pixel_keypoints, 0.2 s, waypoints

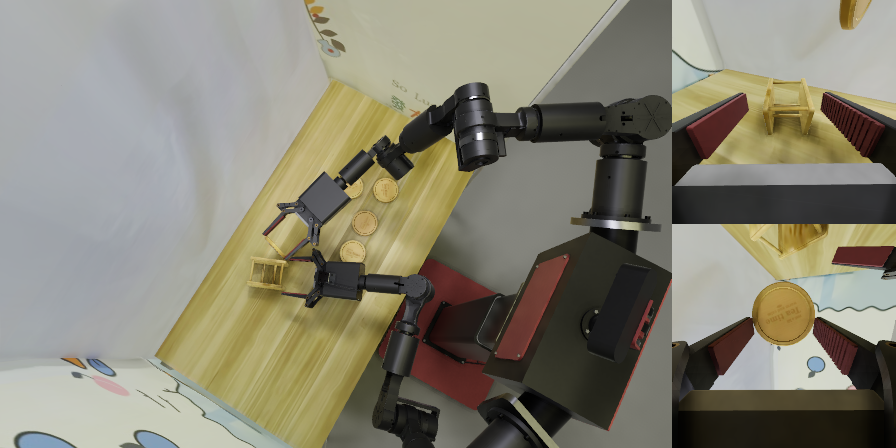R -150 54 1288, -72 69 7, 68 72 -16, 75. L -136 141 1386, -92 -3 39, 12 -97 21, 86. Camera 1478, 0 -21 -98

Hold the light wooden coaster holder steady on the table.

R475483500430514500452551501 L488580513452547514446604514
